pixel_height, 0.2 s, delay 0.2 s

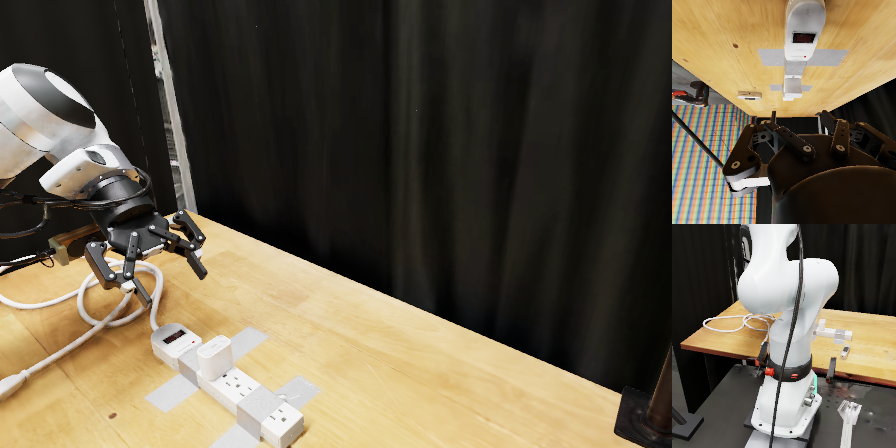R -215 320 472, 60 63 -49, 63 0 78, 80. Camera 456, -1 43 90, 100 1 0

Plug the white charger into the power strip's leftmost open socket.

R179289136500500500501
